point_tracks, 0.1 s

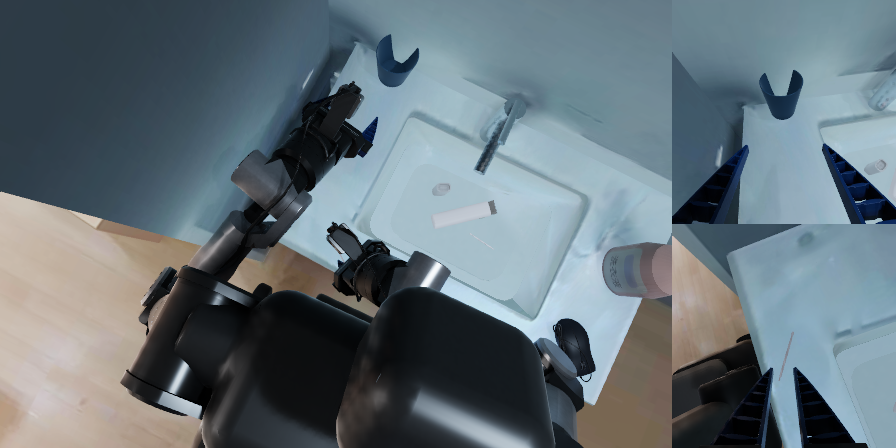R 21 72 1015, -36 -14 92, 70 -69 17, 23. L 38 -219 951, 49 -62 61, 81 58 -7, 80. Camera 1173, 0 -12 -99
0: (371.6, 272.6, 0.904)
1: (339.2, 266.2, 1.011)
2: (353.6, 251.7, 1.018)
10: (324.1, 143.2, 0.878)
11: (376.9, 124.9, 0.947)
12: (334.7, 96.0, 0.954)

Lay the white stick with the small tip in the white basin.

0: (370.4, 271.4, 0.910)
1: (338.3, 265.6, 1.017)
2: (353.1, 250.6, 1.024)
10: (323.9, 142.9, 0.878)
11: (376.7, 124.6, 0.947)
12: (334.2, 95.6, 0.954)
